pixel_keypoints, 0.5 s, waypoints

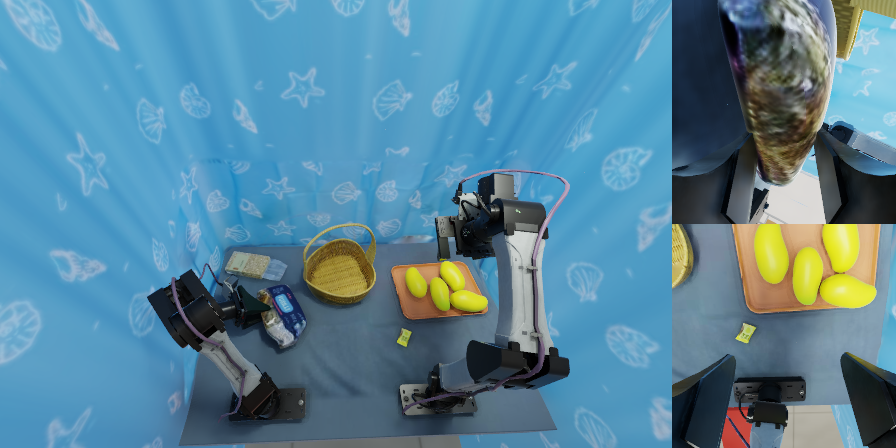R 312 80 698, -2 24 97, 100 -3 3, 87. L -226 277 858, 80 -5 60, 35 -77 -53, 43. Camera 893, 1 -66 -75

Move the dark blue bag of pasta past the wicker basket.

R645536500 L388641472429617484428623460
